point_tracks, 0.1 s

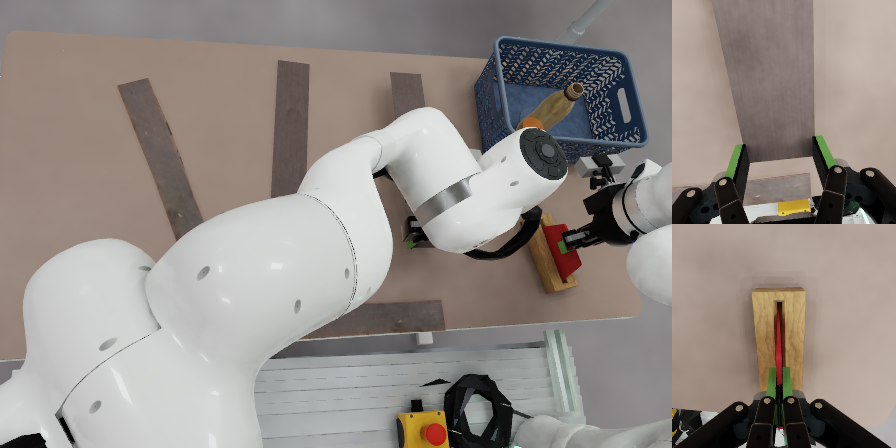R 430 40 924, -20 32 93, 95 -17 26, 4. L 163 30 878, -20 31 93, 98 0 21, 64. Camera 857, 20 -31 -93
0: (614.4, 225.1, 0.813)
1: (562.6, 246.9, 0.921)
2: (573.4, 244.5, 0.927)
10: (457.9, 219.2, 0.766)
11: (451.1, 241.2, 0.887)
12: (406.1, 241.4, 0.869)

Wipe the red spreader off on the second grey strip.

0: (610.8, 226.7, 0.820)
1: (553.8, 249.0, 0.925)
2: (576.0, 243.8, 0.939)
10: (457.1, 224.8, 0.804)
11: (440.4, 245.0, 0.920)
12: (417.7, 245.2, 0.910)
